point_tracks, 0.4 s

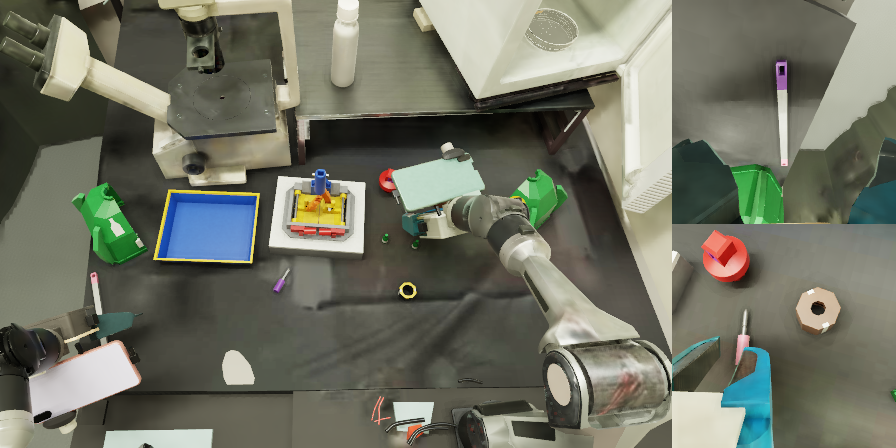R 164 -10 913, -18 -5 98, 96 -21 16, 22. L -416 183 771, -17 15 97, -94 28 -20, 24. Camera 846, 5 -45 -89
0: (441.6, 221.7, 0.795)
1: (407.7, 221.0, 0.909)
2: (427.1, 216.7, 0.916)
10: (60.5, 338.9, 0.654)
11: (76.7, 336.4, 0.766)
12: (104.1, 327.9, 0.775)

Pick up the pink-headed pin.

0: (439.7, 223.2, 0.799)
1: (406.2, 223.1, 0.914)
2: (425.1, 218.8, 0.921)
10: (60.5, 339.0, 0.654)
11: (77.1, 336.5, 0.766)
12: (104.0, 328.1, 0.775)
